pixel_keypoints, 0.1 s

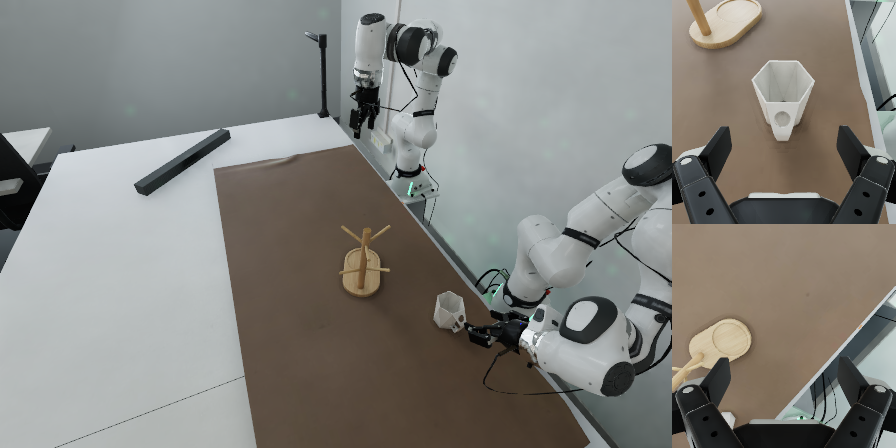R 96 -309 1149, -2 75 66, 58 -53 62, 88. L 387 260 912, -32 -4 95, 91 -28 30, 88. Camera 953, 0 -74 -67

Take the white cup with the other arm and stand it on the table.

R530314500519374500536358500 L676666500654634499626654502
